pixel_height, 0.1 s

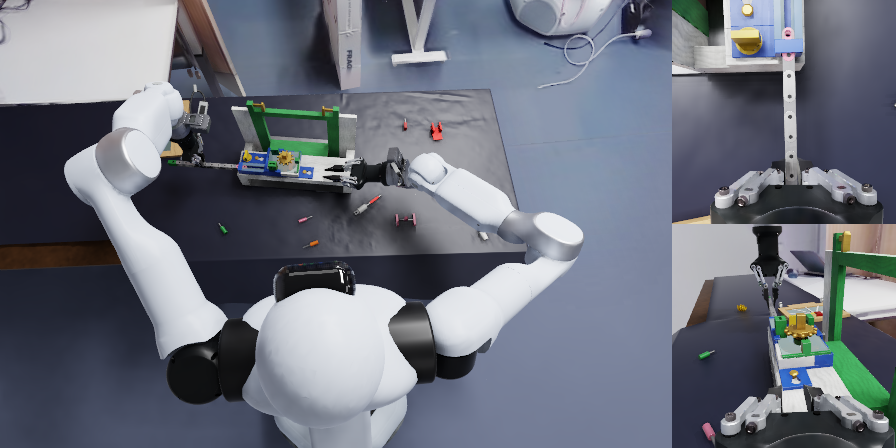R -40 1054 535, -92 34 18, 21 3 98, 23. L -417 1071 577, 1 100 -1, -9 -1 -100, 12. Camera 1167, -1 94 34, 100 1 0

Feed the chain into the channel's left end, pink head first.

R327174113500500500501 L205164097500500501488
